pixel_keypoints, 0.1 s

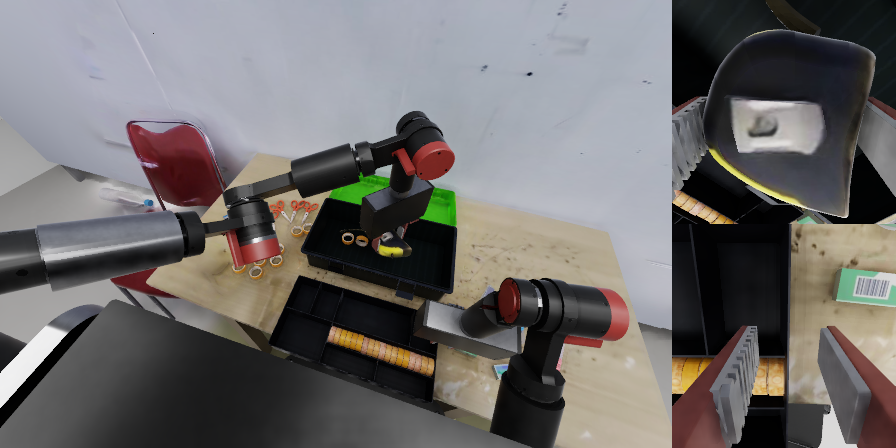R 215 235 547, 6 51 86, 95 23 -20, 29. L 124 36 645, 2 62 78, 89 -37 28, 64. Base. Head 18 52. Camera 660, -1 -62 -78

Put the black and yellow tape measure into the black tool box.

R626658500596669499616678501 L558475512558519503543529520 B500500500 E500499
